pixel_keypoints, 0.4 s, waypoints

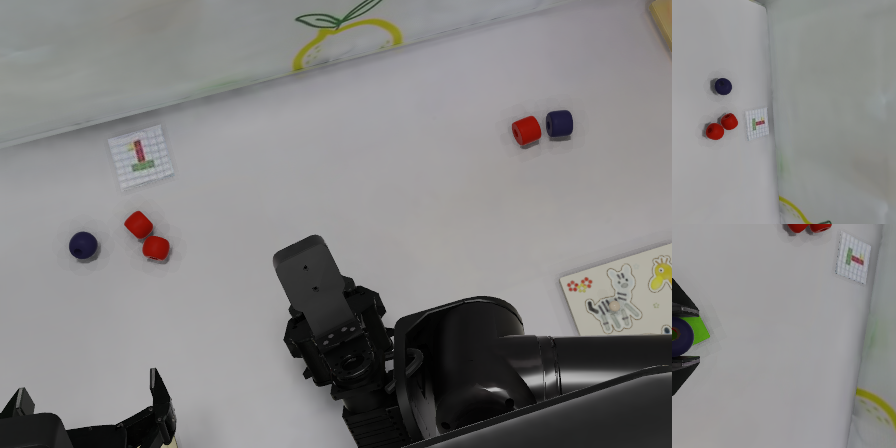R -14 75 869, -22 -33 92, 90 -44 5, 30. L -215 133 743, -11 -66 74, 99 -14 3, 107. Camera 928, 0 -19 -98

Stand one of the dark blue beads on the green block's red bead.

R511691500457629499515586500
